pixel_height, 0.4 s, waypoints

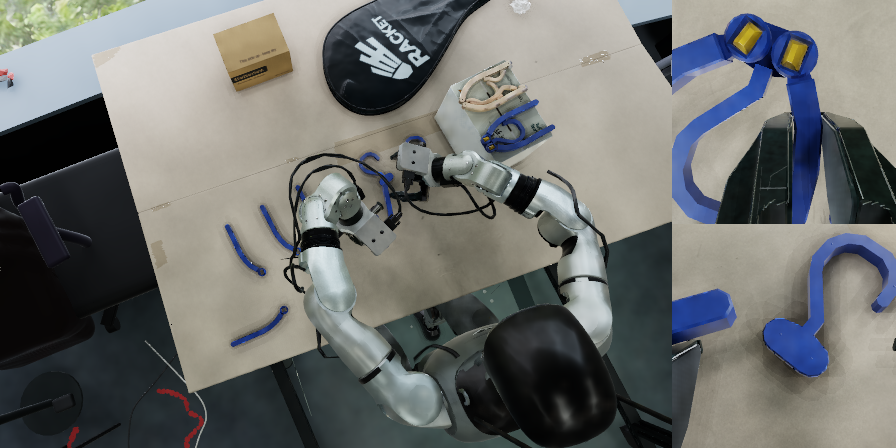R 119 904 264, -73 68 9, 14 3 99, 76. L 56 876 130, 31 90 -31, -70 -1 -71, 10. Camera 942, 0 98 18, 100 0 0

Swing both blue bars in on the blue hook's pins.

R386173044503500503501 L363239063499508500490
